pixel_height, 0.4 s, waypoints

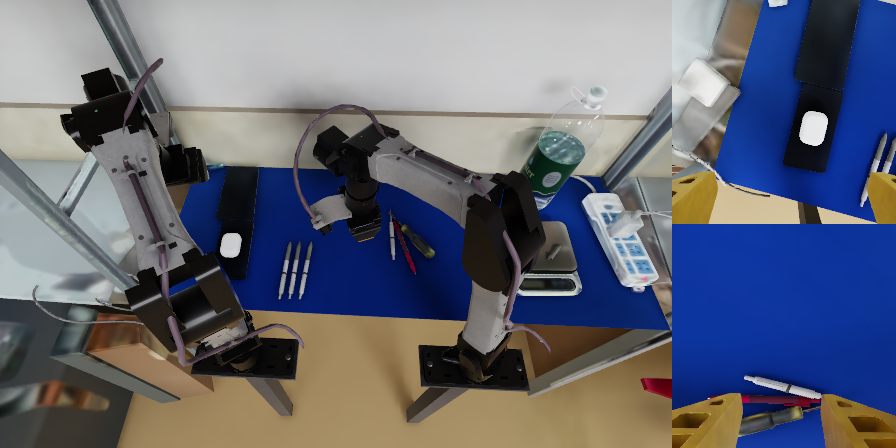R 41 691 445, -1 100 6, -33 -6 94, 38. L -300 549 454, -8 91 40, 98 0 21, 76. Camera 828, 0 84 54, 100 1 0

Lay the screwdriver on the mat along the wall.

R392219136496559499499 L172179278500500500501
